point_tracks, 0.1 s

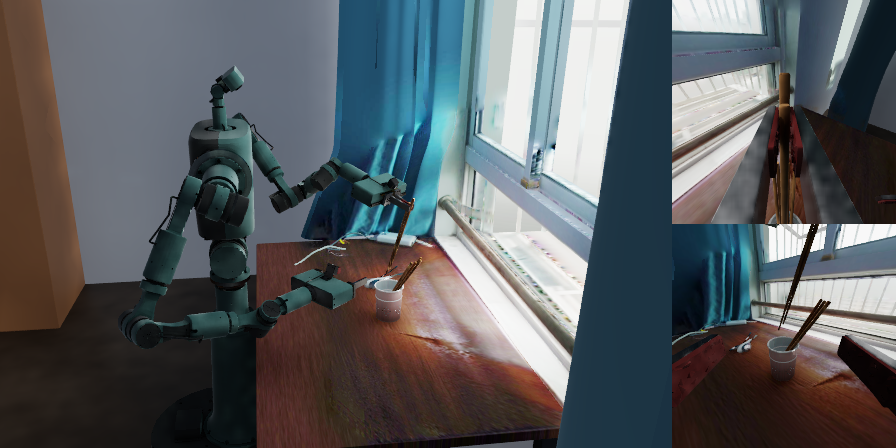R 37 141 1647, 70 -24 68, 72 24 -66, 86. L 197 -48 1667, 70 46 -55, -69 25 -67, 6. Camera 889, 0 -94 -34
0: (317.7, 290.1, 1.566)
1: (335.5, 270.6, 1.682)
2: (364.1, 282.0, 1.612)
10: (375.6, 187.9, 1.732)
11: (404.9, 207.7, 1.658)
12: (410.7, 205.4, 1.675)

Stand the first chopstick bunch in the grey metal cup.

0: (317.7, 290.1, 1.566)
1: (335.5, 270.6, 1.682)
2: (364.2, 282.1, 1.612)
10: (375.4, 191.9, 1.737)
11: (405.1, 211.9, 1.665)
12: (409.5, 210.2, 1.679)
